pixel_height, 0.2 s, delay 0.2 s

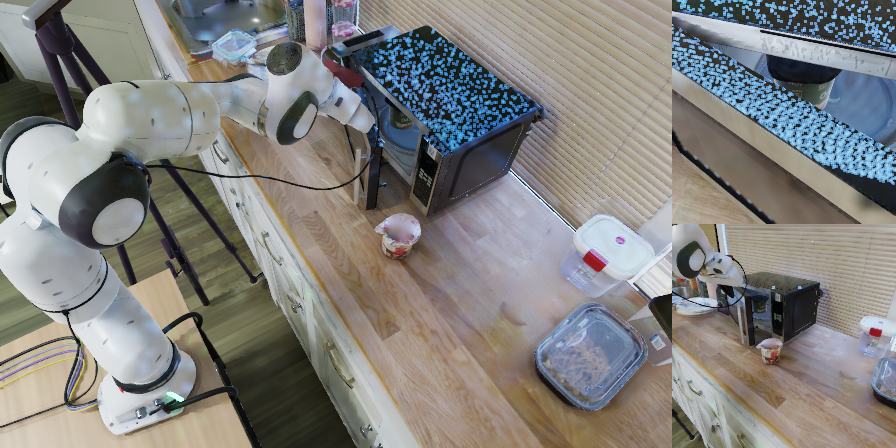R 36 752 837, 38 82 44, 76 0 -65, 0. Camera 983, 0 82 57, 100 0 0

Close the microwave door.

R368118232499507500500
